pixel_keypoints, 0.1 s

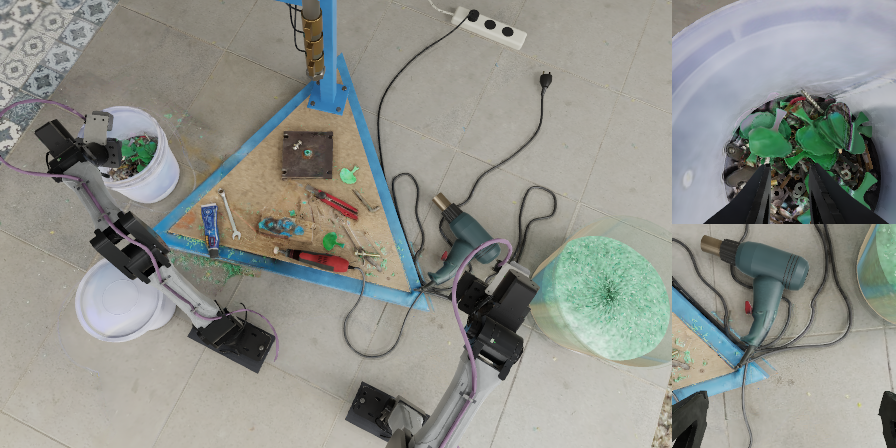R 313 145 982, 25 -17 95, 85 51 -13, 89. L -572 -205 1220, 4 -40 92, 99 10 0, 20. Camera 1291, 0 -26 -97

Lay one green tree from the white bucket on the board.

R653635500626583500674626500 L259393523287372519275371518
